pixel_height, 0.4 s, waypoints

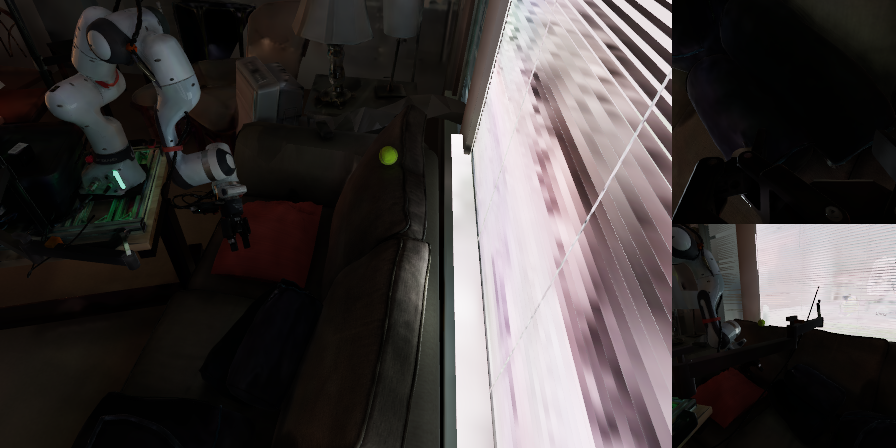R -308 953 899, 23 70 -67, 21 64 74, 89. Camera 1218, 0 68 73, 100 0 0

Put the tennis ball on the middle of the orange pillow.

R254216342505503479499
